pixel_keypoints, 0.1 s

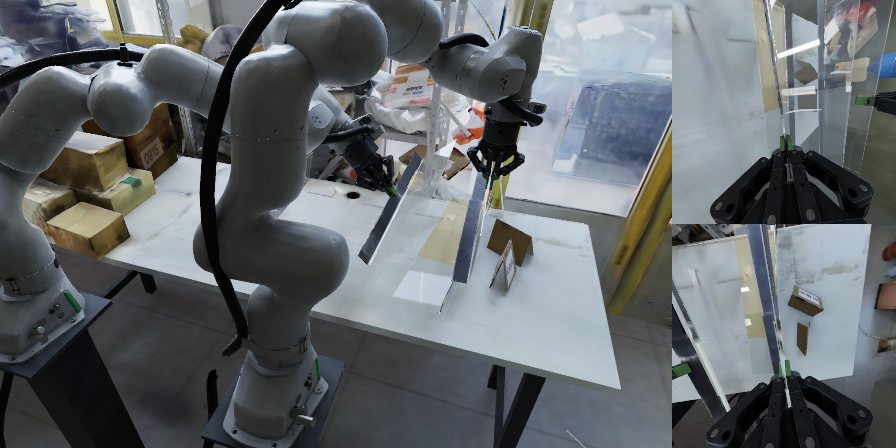R 368 -98 1049, 0 82 57, 93 20 -30, 4. L 147 -84 1145, 66 72 19, 65 -43 -62, 6. Camera 775, 0 -82 -57

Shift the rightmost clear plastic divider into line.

R662370500649438499655441501 L524417517557464517552469512
